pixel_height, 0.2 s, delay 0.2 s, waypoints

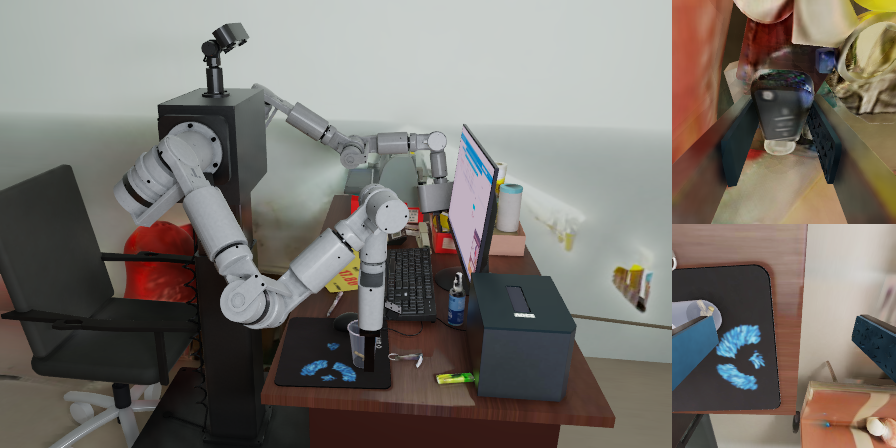R 68 638 1016, 0 100 2, -9 2 -100, 94. L 369 713 1833, 13 96 -24, 97 -7 24, 32. Camera 743, 0 34 94, 100 0 0

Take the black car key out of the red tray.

R369351103500500500500 L447230051500499501489
